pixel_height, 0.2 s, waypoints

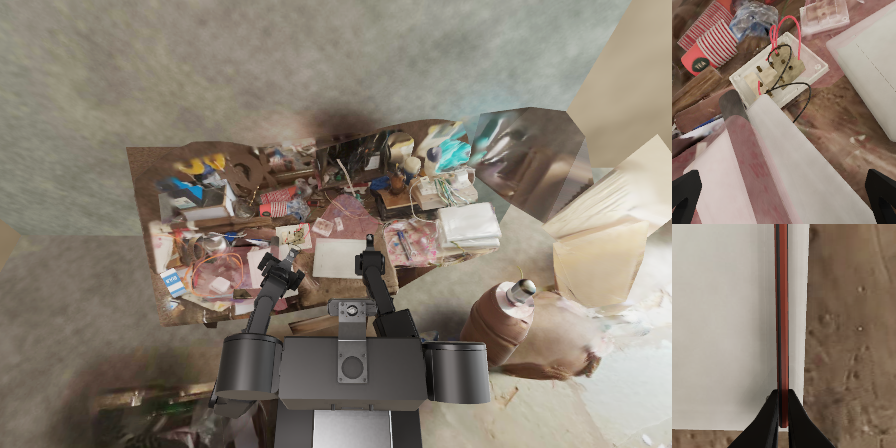R 97 1242 647, 1 96 29, 100 0 -3, 5. L -194 1149 622, 5 62 78, 84 40 -36, 99. Camera 1275, -1 83 56, 100 2 0

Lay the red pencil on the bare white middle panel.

R367269035500499500495
